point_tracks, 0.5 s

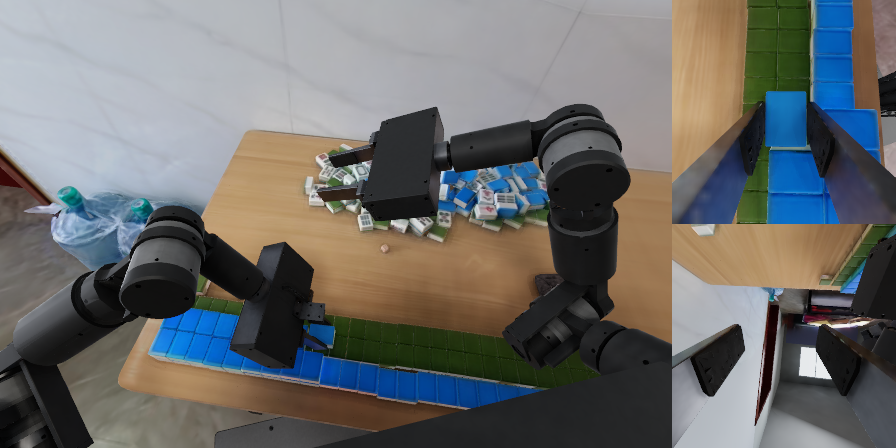R -4 -73 496, -86 8 51, -23 82 -52, 62. L -28 184 540, 49 59 65, -14 78 -61, 31. Base. Head -12 52. Camera 589, 1 -61 -79
0: (408.5, 163.0, 0.435)
1: (339.3, 158.0, 0.518)
2: (326.9, 197.5, 0.475)
10: (276.2, 302.7, 0.462)
11: (316.7, 348.7, 0.524)
12: (321.8, 318.7, 0.555)
base: (0.000, 0.000, 0.000)
head: (-0.210, 0.906)

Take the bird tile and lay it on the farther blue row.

0: (408.4, 163.1, 0.435)
1: (339.3, 157.9, 0.518)
2: (326.8, 197.7, 0.475)
10: (274.3, 304.4, 0.467)
11: (314.0, 354.1, 0.525)
12: (320.6, 315.6, 0.565)
head: (-0.209, 0.905)
